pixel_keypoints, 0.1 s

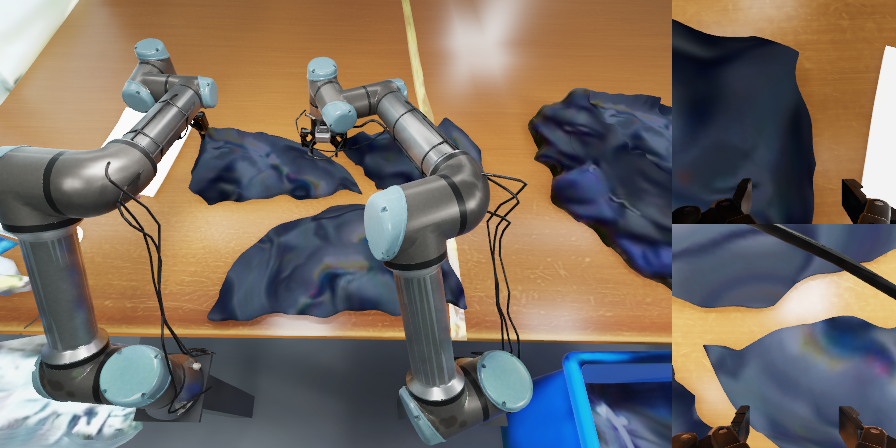R -38 -228 1135, -1 51 86, -100 -3 0, 74. L -483 -291 1169, -2 52 86, -100 -3 0, 75. Camera 1004, 1 -51 -86

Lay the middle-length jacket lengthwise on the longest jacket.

R487355505503397504471395504 L343328500344370500369371500
